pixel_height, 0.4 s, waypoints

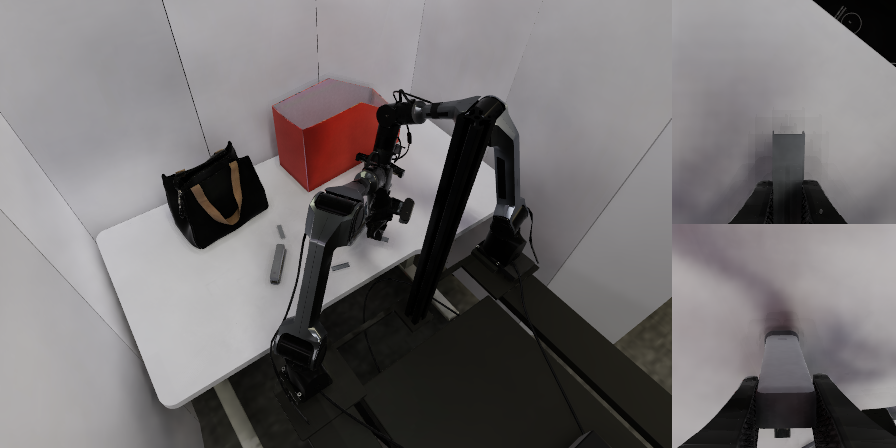R 114 891 866, -16 95 -27, 85 -1 -53, 23. L 119 944 730, 8 99 -7, -35 -4 -94, 11. Camera 992, 0 78 63, 100 0 0

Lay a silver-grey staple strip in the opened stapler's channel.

R375186101500500500495 L374227072498472501497
